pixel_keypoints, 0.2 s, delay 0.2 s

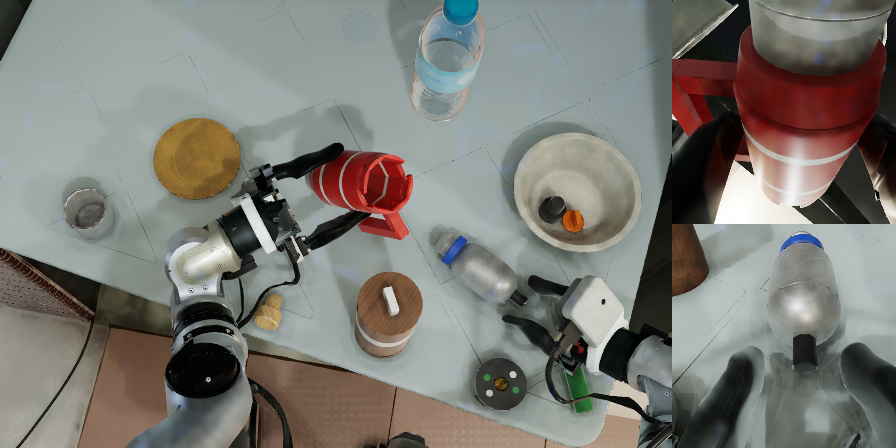R 202 84 927, -72 -40 57, 62 -74 26, 37. L 10 -42 872, 89 -46 6, -41 -84 -35, 59. Camera 937, 0 -30 -95

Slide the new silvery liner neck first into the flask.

R786695503672642504699586503 L404519500496395503523479498
